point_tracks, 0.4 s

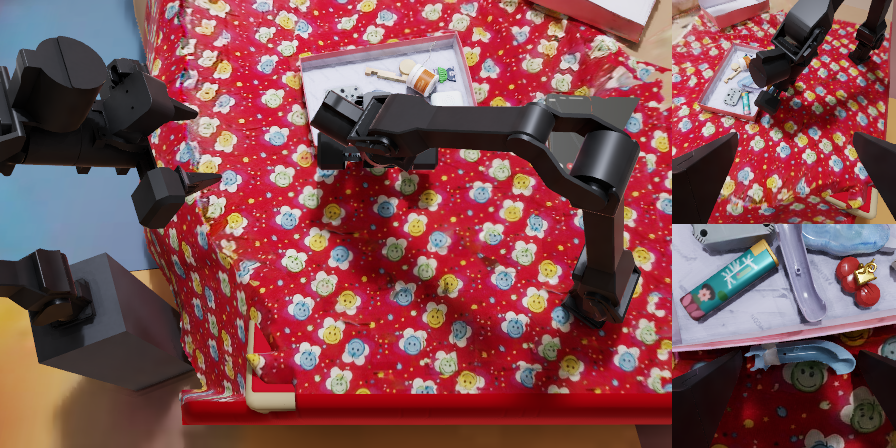R 64 -118 1002, -1 -5 100, 100 0 1, 86. L -157 -90 686, 71 -3 70, 38 86 -35, 86. Camera 934, -2 -35 -94
0: (379.9, 148.6, 0.882)
1: (342.5, 153.7, 1.001)
2: (405.4, 153.7, 1.002)
10: (94.9, 139.2, 0.603)
11: (213.2, 184.5, 0.668)
12: (185.5, 109.6, 0.705)

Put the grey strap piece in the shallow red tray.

0: (379.9, 148.7, 0.889)
1: (343.1, 154.1, 1.008)
2: (404.7, 153.9, 1.009)
10: (94.8, 139.3, 0.603)
11: (213.1, 184.7, 0.668)
12: (185.5, 109.7, 0.705)
